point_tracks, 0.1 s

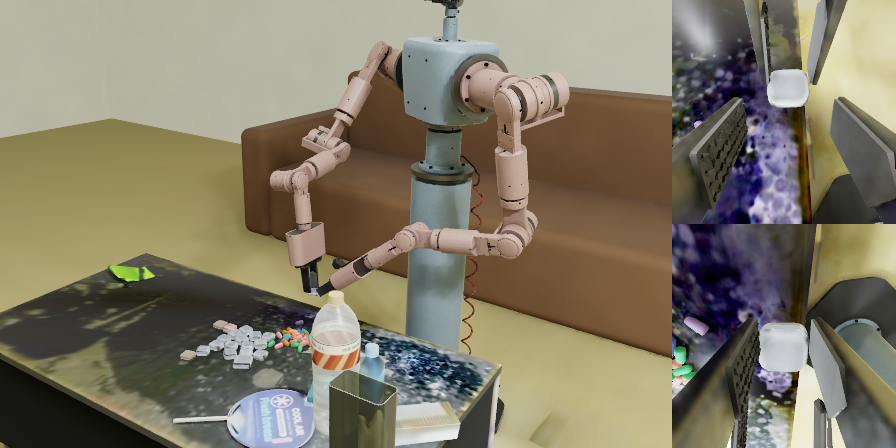R -76 189 2009, 9 97 24, 53 -25 81, 32. L -27 190 1973, -65 44 62, 55 -28 79, 52. Camera 943, 0 -94 -34
0: (307.0, 248.5, 1.980)
1: (306.1, 289.1, 1.988)
2: (315.7, 283.6, 2.030)
10: (353.8, 271.7, 1.899)
11: (333.6, 283.4, 2.001)
12: (320.0, 292.1, 1.944)

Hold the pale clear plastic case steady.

0: (307.7, 247.8, 1.980)
1: (307.3, 288.3, 1.988)
2: (316.2, 283.3, 2.027)
10: (353.4, 272.0, 1.899)
11: (333.3, 283.7, 2.002)
12: (319.6, 292.2, 1.945)
